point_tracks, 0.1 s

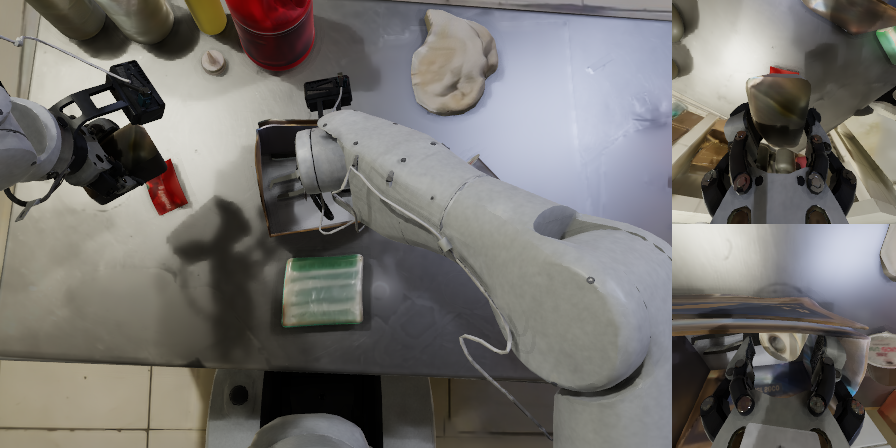R 26 -108 820, 7 -13 99, 98 -17 -9, 81. L -291 -82 661, 12 -1 99, 58 81 -6, 58. Camera 861, 2 -9 -100
0: (348.4, 159.9, 0.701)
1: (322.2, 165.2, 0.824)
2: (381.4, 154.4, 0.815)
10: (60.4, 150.8, 0.542)
11: (136.4, 186.8, 0.658)
12: (104.5, 140.0, 0.663)

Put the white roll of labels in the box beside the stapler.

0: (348.0, 153.8, 0.662)
1: (320.5, 159.7, 0.785)
2: (382.3, 148.6, 0.776)
10: (60.3, 150.8, 0.542)
11: (128.1, 174.8, 0.660)
12: (112.6, 152.1, 0.662)
